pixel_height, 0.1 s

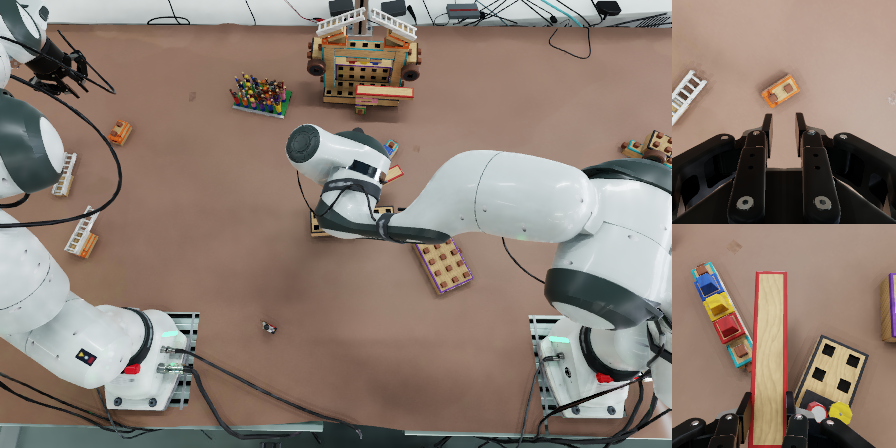R 49 934 411, 32 93 18, 47 1 -88, 31. L -643 834 639, 0 100 8, 77 -5 63, 23. Camera 1044, -1 95 33, 100 1 0

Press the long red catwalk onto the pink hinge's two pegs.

R359190110499511499469 L079090210500500500501
